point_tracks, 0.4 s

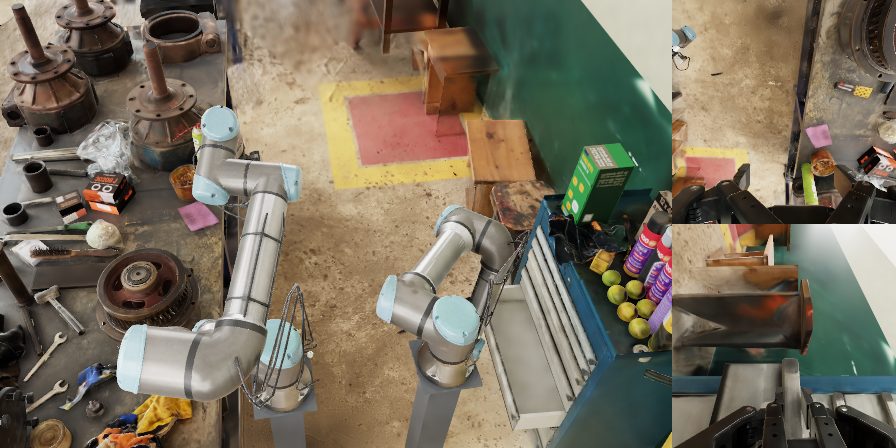R 522 285 2268, 74 -49 46, 0 -68 -73, 21. L -259 -127 1541, -7 26 96, -98 14 -11, 88. Camera 2138, 0 -68 -73
0: (455.3, 318.7, 2.213)
1: (475.3, 303.7, 2.284)
2: (477.2, 297.2, 2.253)
10: (229.2, 156.6, 1.425)
11: (212.4, 176.6, 1.535)
12: (255.1, 171.2, 1.547)

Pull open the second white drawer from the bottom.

0: (446.4, 319.6, 2.210)
1: (467.0, 302.9, 2.273)
2: (467.9, 299.7, 2.258)
